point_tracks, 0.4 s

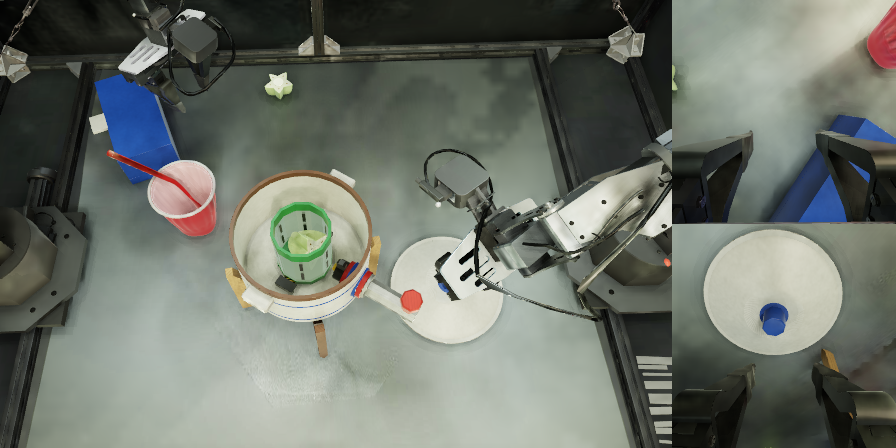R 161 51 705, -25 18 95, -78 55 -31, 46. L -234 -209 865, 25 63 73, -55 72 -42, 49. Camera 778, 0 -44 -90
0: (507.8, 250.8, 0.590)
1: (474.4, 248.4, 0.715)
2: (439.4, 276.8, 0.695)
10: (154.5, 29.0, 0.776)
11: (177.4, 108.6, 0.850)
12: (205.7, 82.5, 0.879)

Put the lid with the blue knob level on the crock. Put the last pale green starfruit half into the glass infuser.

0: (501.1, 257.6, 0.624)
1: (472.4, 255.1, 0.748)
2: (439.7, 283.7, 0.729)
10: (203.4, 19.1, 0.789)
11: (212.5, 95.8, 0.871)
12: (243.2, 72.1, 0.897)
